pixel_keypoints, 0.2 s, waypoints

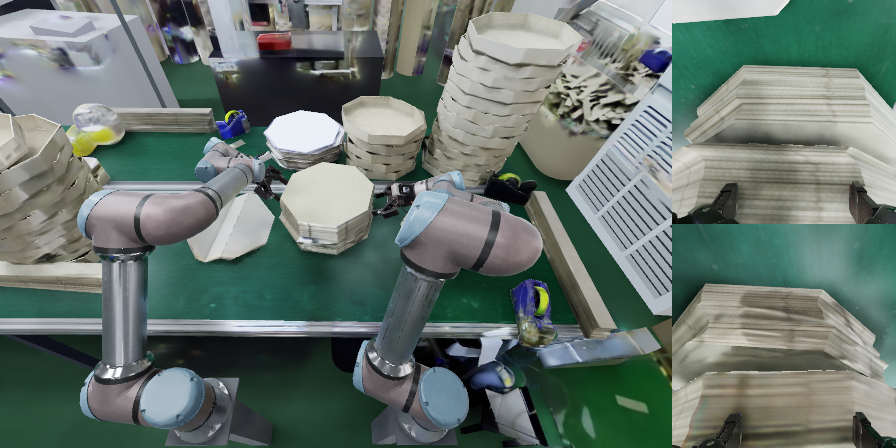R 144 -73 1111, -83 20 52, -21 75 -62, 88. L -204 -129 1159, 81 49 31, 21 -75 63, 88. Camera 970, 1 -63 -77

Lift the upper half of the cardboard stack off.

R568465484539461486535492485 L423432484453443484445472484
